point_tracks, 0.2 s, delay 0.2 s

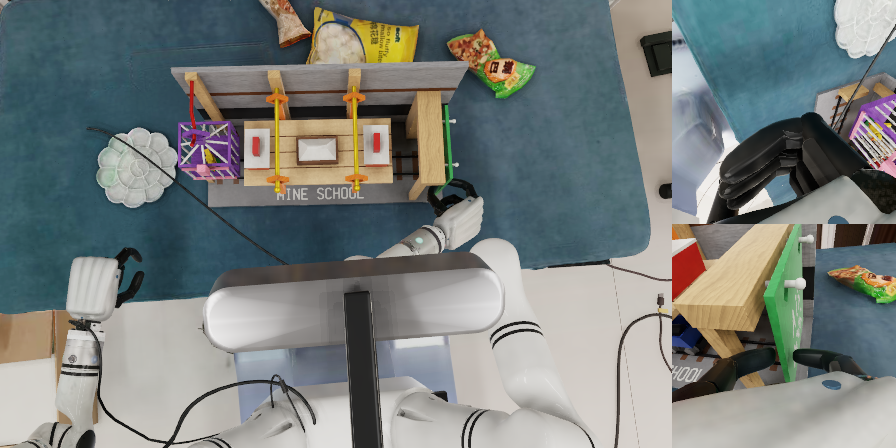R 208 -82 1047, -24 -77 59, 97 -19 15, 16, tips 2 103 114, -13 119 145, -18 70 92, -34 75 80, -51 77 69. L -360 79 985, 47 -22 85, 0 -97 -26, 17, tips -2 100 114, 17 118 144, 20 69 88, 37 74 78, 53 78 69. Camera 1127, 0 -15 -99
0: (465.8, 229.8, 0.976)
1: (433.6, 183.7, 1.044)
2: (450.7, 180.5, 1.050)
3: (0.002, 0.103, 0.114)
4: (-0.013, 0.119, 0.145)
5: (-0.018, 0.070, 0.092)
6: (-0.034, 0.075, 0.080)
7: (-0.051, 0.077, 0.069)
10: (83.0, 288.3, 0.882)
11: (139.3, 257.3, 0.980)
12: (141.1, 276.5, 0.989)
13: (-0.002, 0.100, 0.114)
14: (0.017, 0.118, 0.144)
15: (0.020, 0.069, 0.088)
16: (0.037, 0.074, 0.078)
17: (0.053, 0.078, 0.069)

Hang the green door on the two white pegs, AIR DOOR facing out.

0: (475.2, 245.7, 0.955)
1: (440.2, 198.0, 1.023)
2: (460.9, 194.0, 1.029)
4: (-0.013, 0.118, 0.145)
10: (83.2, 288.4, 0.883)
11: (139.3, 256.1, 0.979)
12: (141.4, 277.9, 0.990)
14: (0.016, 0.117, 0.144)
